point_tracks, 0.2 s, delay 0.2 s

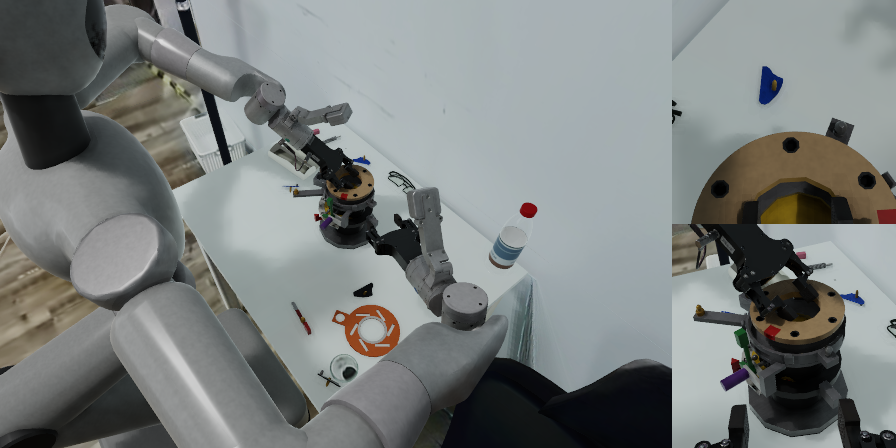R 94 3 780, -32 -51 80, 94 -26 22, 49. L 32 -109 981, 74 58 35, -30 75 -59, 39. Camera 878, 0 -63 -78
0: (416.5, 262.6, 0.684)
1: (369.0, 230.4, 0.772)
2: (402.5, 220.9, 0.787)
10: (311.0, 145.4, 0.939)
11: (345.8, 186.6, 0.964)
12: (352.8, 169.7, 0.999)

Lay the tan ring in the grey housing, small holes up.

0: (416.6, 262.7, 0.684)
1: (368.8, 230.6, 0.772)
2: (402.9, 220.9, 0.787)
10: (310.2, 148.7, 0.945)
11: (342.5, 194.5, 0.961)
12: (353.4, 168.6, 1.014)
